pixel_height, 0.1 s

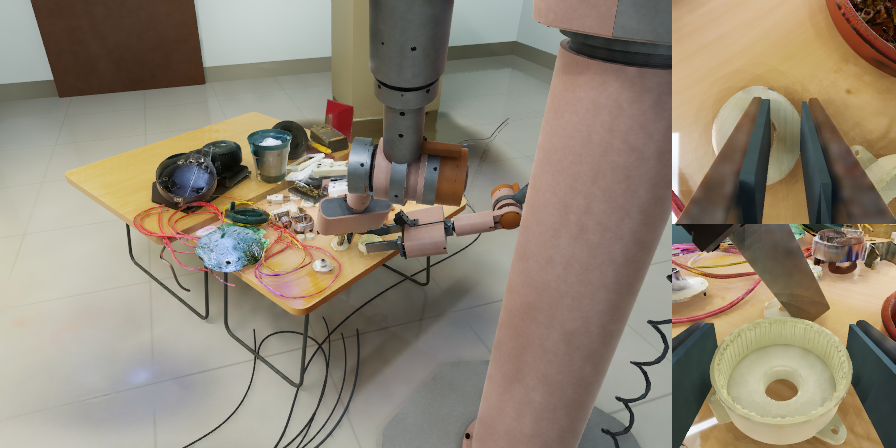R 81 624 931, -95 27 13, 13 0 99, 52. L 20 633 950, -13 84 52, 97 0 23, 12. Camera 653, 0 53 85, 100 0 0

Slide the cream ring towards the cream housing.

R374241026500500499495 L345238020500500500496
